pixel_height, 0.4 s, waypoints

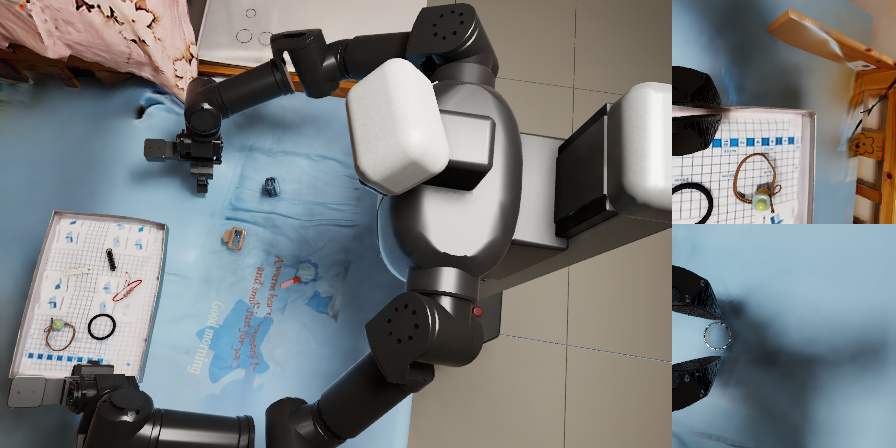R -367 1209 463, -25 97 3, -3 -4 100, 37. L -526 988 -49, -64 77 6, 7 -2 100, 3. Camera 1263, 0 96 27, 100 0 0

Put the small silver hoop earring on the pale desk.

R203181050500500500501 L075379275500500500497
